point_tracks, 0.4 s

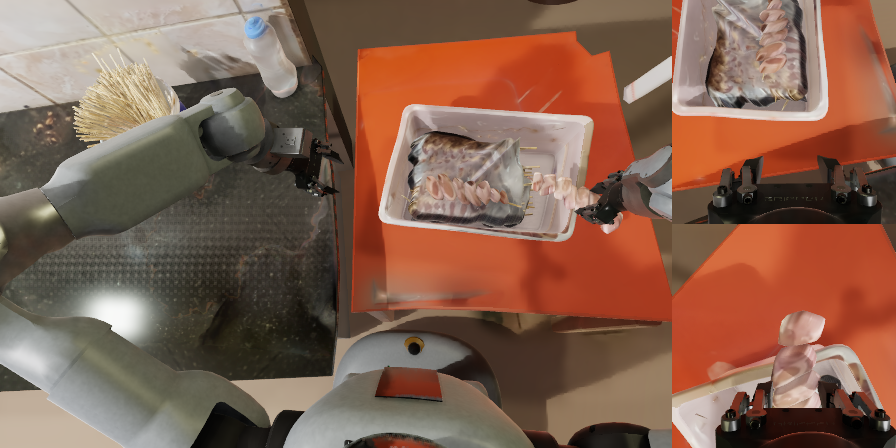R 477 -42 840, 8 3 100, -56 83 2, 44. L 5 -94 876, 55 14 83, -15 99 -7, 57. Camera 973, -17 -26 -95
0: (621.4, 196.4, 0.720)
1: (595.8, 188.4, 0.839)
2: (576.5, 216.0, 0.840)
10: (301.7, 161.2, 0.777)
11: (335.6, 195.8, 0.873)
12: (341.4, 158.1, 0.878)

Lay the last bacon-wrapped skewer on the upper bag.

0: (560.7, 162.3, 0.754)
1: (539.0, 160.8, 0.874)
2: (529.5, 185.8, 0.873)
10: (300.1, 160.9, 0.776)
11: (334.5, 195.5, 0.872)
12: (340.2, 157.6, 0.878)
